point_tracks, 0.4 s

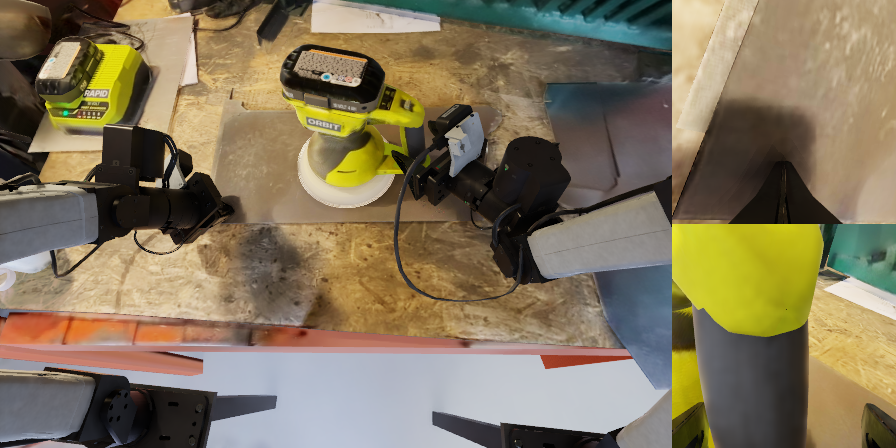R 125 -126 562, -60 -62 50, 77 -63 13, 74. L -188 -24 619, 40 -2 92, 74 -59 -33, 0. Camera 559, -4 -42 -91
0: (478.2, 187.1, 0.502)
1: (394.1, 161.2, 0.556)
2: (438.7, 124.7, 0.568)
10: (168.4, 208.8, 0.509)
11: (229.9, 206.5, 0.615)
12: (222.4, 213.5, 0.622)

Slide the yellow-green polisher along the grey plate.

0: (493.2, 202.2, 0.483)
1: (403.2, 175.9, 0.535)
2: (448.1, 136.4, 0.548)
10: (169.3, 220.3, 0.518)
11: (226.9, 221.0, 0.628)
12: (219.0, 227.9, 0.633)
